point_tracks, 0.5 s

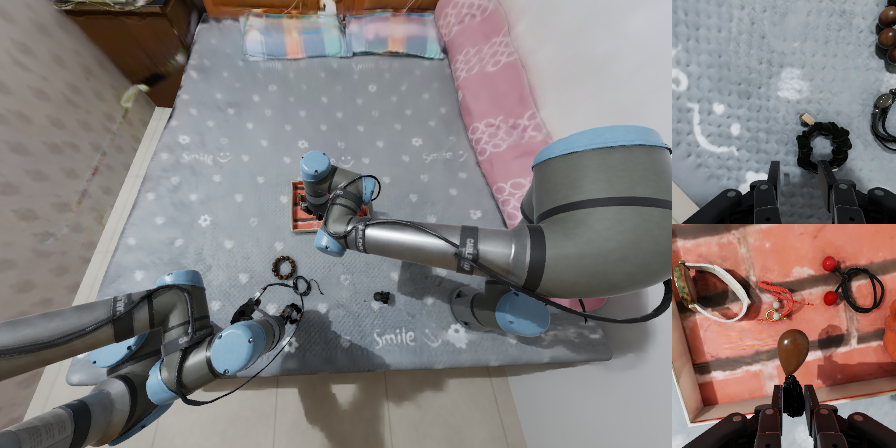R -61 -31 742, -2 35 94, 100 8 -1, 21. L -175 326 613, -2 35 94, 59 -75 29, 35. Camera 766, 2 -35 -94
0: (318.6, 202.2, 0.630)
1: (315.4, 215.7, 0.742)
2: (325.7, 216.5, 0.742)
10: (271.1, 330.8, 0.500)
11: (288.0, 316.3, 0.621)
12: (276.6, 331.7, 0.605)

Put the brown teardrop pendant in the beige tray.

0: (319.6, 205.6, 0.652)
1: (318.9, 218.4, 0.764)
2: (324.0, 218.8, 0.764)
10: (275.3, 327.2, 0.524)
11: (291.2, 314.4, 0.644)
12: (279.0, 328.1, 0.628)
